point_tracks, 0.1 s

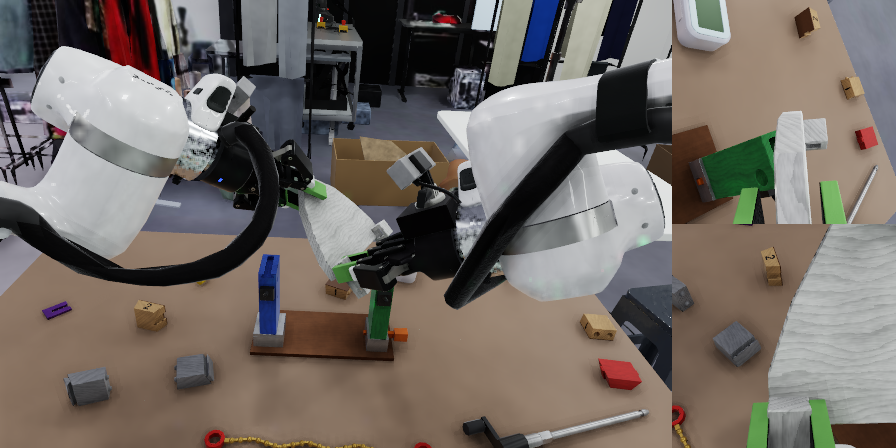R 17 59 625, -80 24 55, 45 -37 81, 22. L -38 -39 683, 73 31 60, 67 -47 -57, 33. Camera 593, 6 -87 -49
0: (431.9, 249.4, 0.560)
1: (342.2, 275.5, 0.609)
2: (355.5, 261.4, 0.642)
10: (238.4, 165.0, 0.611)
11: (321.6, 187.8, 0.668)
12: (298.2, 206.3, 0.698)

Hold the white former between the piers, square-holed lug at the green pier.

0: (431.8, 249.5, 0.560)
1: (345.7, 271.7, 0.617)
2: (352.1, 265.0, 0.634)
10: (241.8, 165.4, 0.613)
11: (324.6, 187.8, 0.670)
12: (301.4, 206.4, 0.700)
